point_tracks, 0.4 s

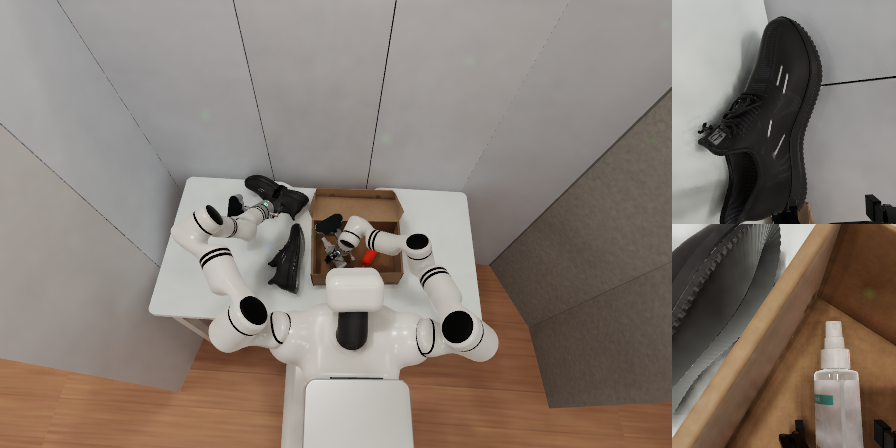R 2 122 1394, -13 30 95, 84 -47 26, 62. L -197 -100 1370, 27 -35 90, 21 -89 -41, 62. Camera 1329, 2 -47 -88
0: (341.0, 249.1, 1.281)
1: (327.1, 261.9, 1.383)
2: (345.6, 251.2, 1.405)
10: (268.7, 206.8, 1.262)
11: (284.5, 186.5, 1.353)
12: (281.0, 206.9, 1.387)

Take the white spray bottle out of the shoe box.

0: (340.2, 249.6, 1.290)
1: (326.4, 262.3, 1.392)
2: (344.7, 251.7, 1.414)
10: (268.7, 206.8, 1.262)
11: (284.5, 186.5, 1.353)
12: (281.1, 206.9, 1.387)
